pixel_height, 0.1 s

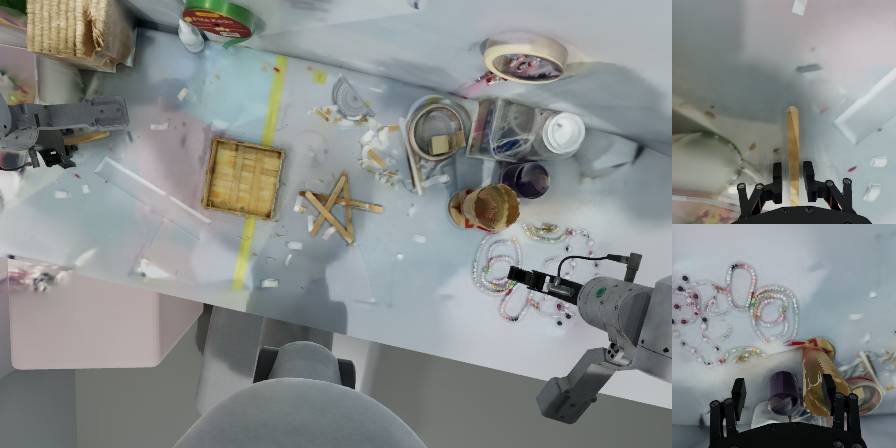R 327 653 -123, 1 100 -2, -96 2 27, 70. L -384 832 83, 0 100 0, 23 1 -97, 20. Camera 848, 6 100 -7, 100 -6 0

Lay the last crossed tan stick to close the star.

R543282195500500500501 L067141013500500500501
